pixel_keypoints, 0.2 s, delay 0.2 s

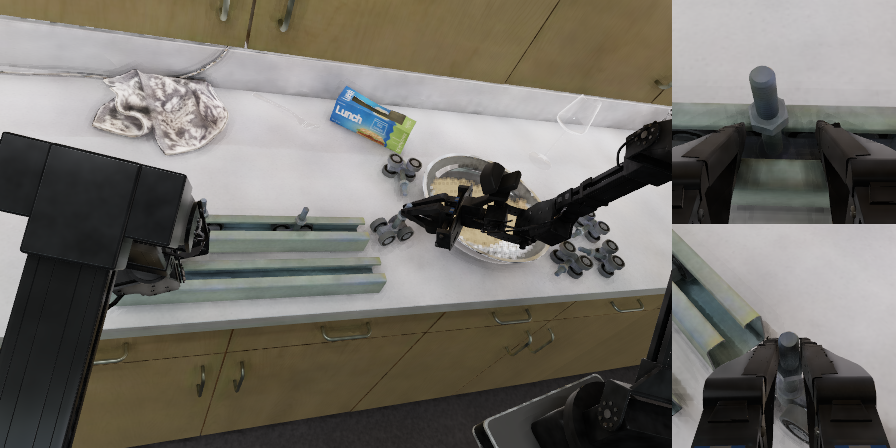R 137 -27 918, -89 -19 41, 44 -60 67, 11. L -296 -3 785, -36 -35 87, 92 0 38, 40. Camera 710, 30 -61 -73

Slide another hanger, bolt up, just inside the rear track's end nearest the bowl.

R625495490560483495563474487 L319560510334519509298520512
